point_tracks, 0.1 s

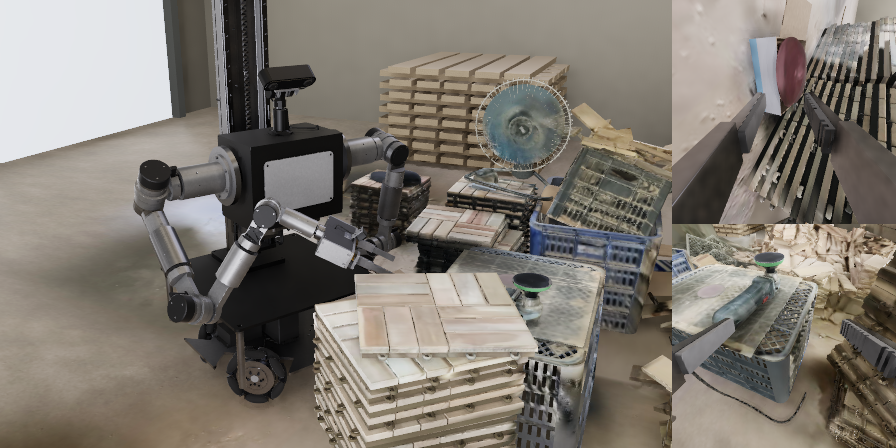R 124 96 1546, 90 43 8, -8 34 -94, 91. L 175 211 2521, 74 28 61, 40 -91 -6, 31. Base. Camera 1153, 0 -94 -34
0: (343.0, 243.4, 1.537)
1: (389.4, 256.1, 1.598)
2: (389.1, 275.2, 1.494)
10: (359.3, 271.9, 2.448)
11: (384.7, 273.3, 2.520)
12: (379.3, 285.6, 2.523)
base: (0.000, 0.000, 0.000)

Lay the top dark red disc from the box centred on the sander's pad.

0: (343.0, 243.4, 1.537)
1: (389.4, 256.0, 1.598)
2: (389.1, 275.2, 1.493)
10: (360.8, 274.8, 2.462)
11: (385.7, 276.2, 2.534)
12: (381.5, 286.3, 2.537)
